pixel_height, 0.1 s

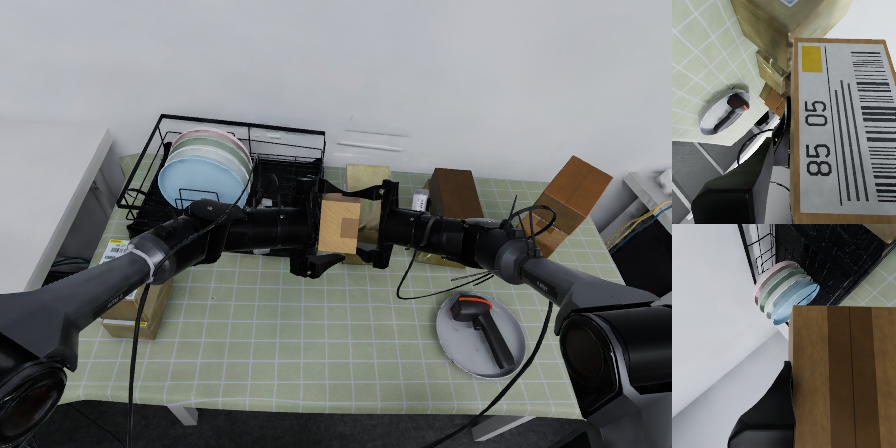R 78 531 422, -81 37 45, -2 75 -66, 78. L 58 508 390, 82 39 41, 2 -74 67, 99. Camera 765, 8 79 61, 99 -11 0

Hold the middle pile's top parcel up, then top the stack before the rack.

R348219234500500500460 L339224259500500499459
